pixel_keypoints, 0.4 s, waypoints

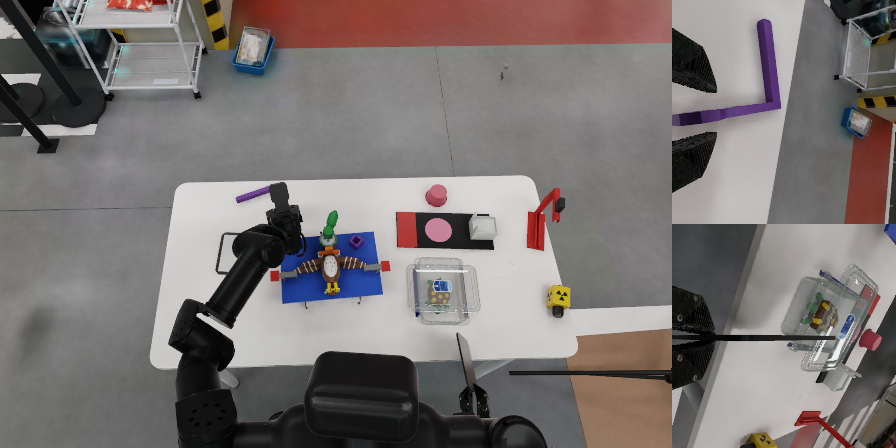R 346 416 1136, 19 -47 86, 90 -27 -34, 5. L -166 -44 1387, -19 -30 94, 97 -22 12, 39. Camera 1280, 1 -45 -89

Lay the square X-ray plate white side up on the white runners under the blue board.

R623809480604749482611748491 L450496500455476500438482500
